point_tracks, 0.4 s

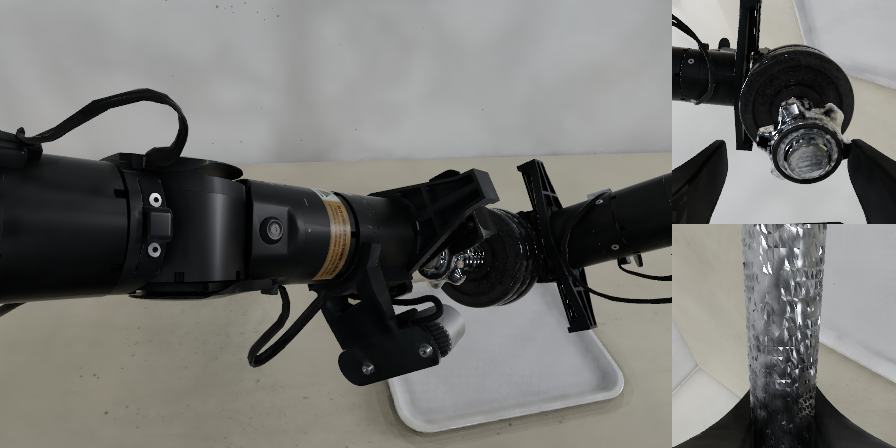R 164 40 483, -67 32 67, 19 95 -26, 21. L 86 15 374, 71 5 70, -65 42 63, 74. Camera 487, -2 -75 -66
0: (612.2, 226.4, 0.403)
1: (485.2, 243.7, 0.489)
2: (495.9, 281.1, 0.478)
10: (336.9, 239.0, 0.289)
11: (397.9, 263.7, 0.404)
12: (490.2, 218.4, 0.344)

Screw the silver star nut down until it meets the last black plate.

0: (613.8, 216.8, 0.398)
1: (486.3, 241.9, 0.480)
2: (490.9, 260.5, 0.475)
10: (333.0, 238.3, 0.293)
11: (485.0, 270.6, 0.346)
12: (395.6, 223.0, 0.409)
